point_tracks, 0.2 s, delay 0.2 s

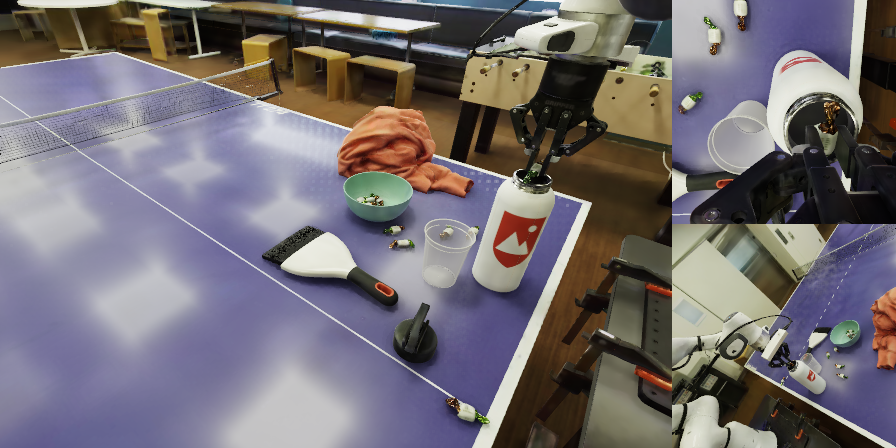R 331 -96 587, -3 82 58, 76 39 -51, 17. Camera 506, 2 -81 -58
0: (567.5, 89.6, 0.518)
1: (526.5, 161.9, 0.596)
2: (550.3, 168.8, 0.577)

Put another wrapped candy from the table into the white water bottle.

0: (567.5, 89.7, 0.518)
1: (519.0, 159.8, 0.603)
2: (558.4, 171.2, 0.571)
